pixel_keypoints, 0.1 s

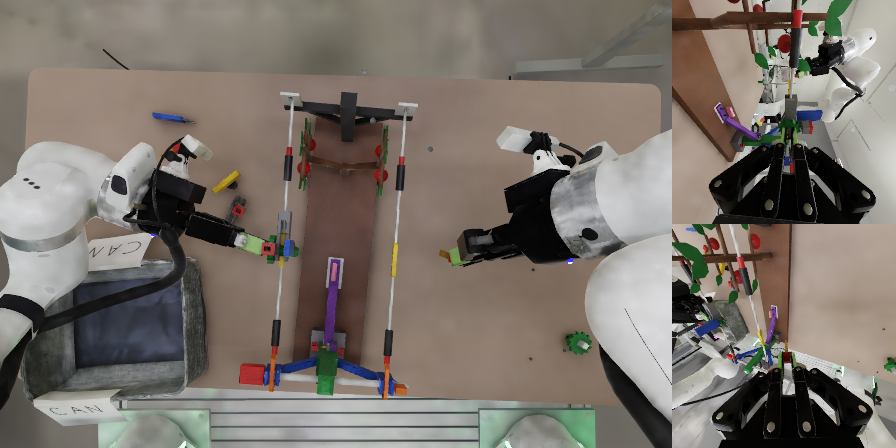R 169 42 596, -43 28 86, 89 1 45, 15. L -113 31 646, 94 34 -6, -6 -2 -100, 10. Camera 852, -2 -2 -100

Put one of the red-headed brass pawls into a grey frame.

R684515467605545483619547470 L344490500420533508422532493
